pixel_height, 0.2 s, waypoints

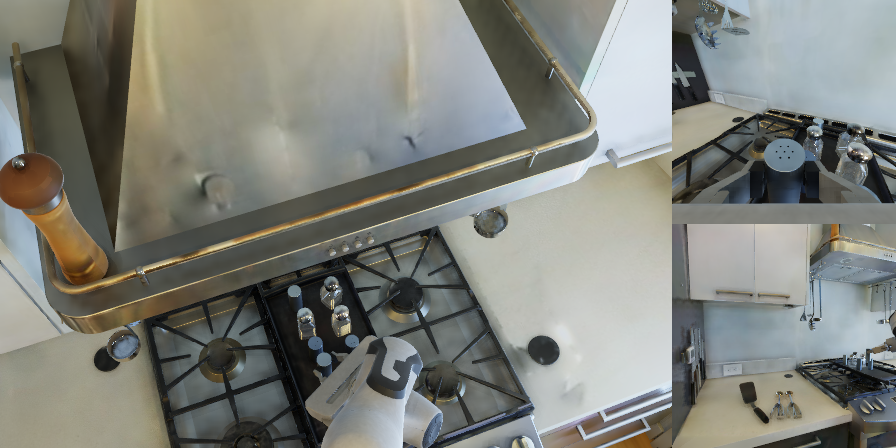R -30 1357 509, -68 43 60, 67 2 75, 30. Camera 1566, -1 85 53, 100 1 0

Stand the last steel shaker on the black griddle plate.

R327370162503503499495
